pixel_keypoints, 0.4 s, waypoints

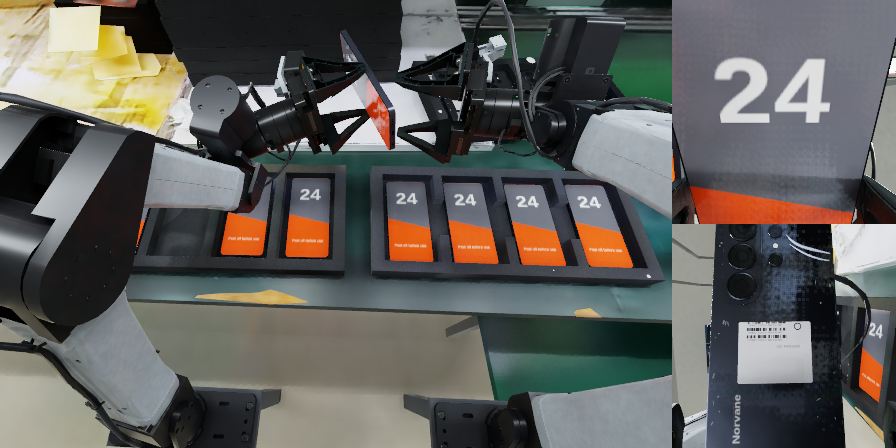R 95 -155 430, -95 -17 27, 18 40 90, 97. L 31 -180 450, 93 -36 -1, -16 -41 -90, 78. Camera 561, -1 -43 -90

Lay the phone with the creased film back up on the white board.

R644328510547262502551363511 L442354501518268512524342492
